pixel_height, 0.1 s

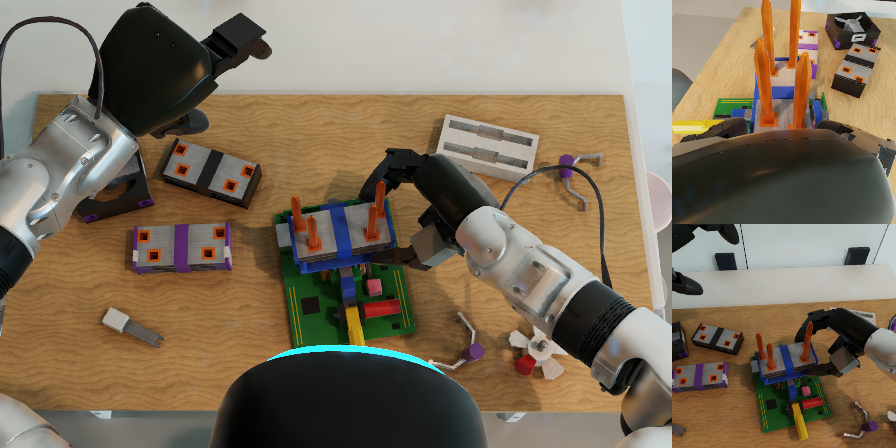R 31 774 319, -85 50 -15, -17 0 99, 54, tips -32 50 137, -33 113 128, -56 40 57. L -94 634 390, 43 82 38, 65 -57 50, 69, tips 9 43 133, 9 124 137, 43 42 57. Camera 859, -1 92 38, 100 1 0

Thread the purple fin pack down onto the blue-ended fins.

R386220093499500501507i500500500 L232087225500500500506t500500500i500500500
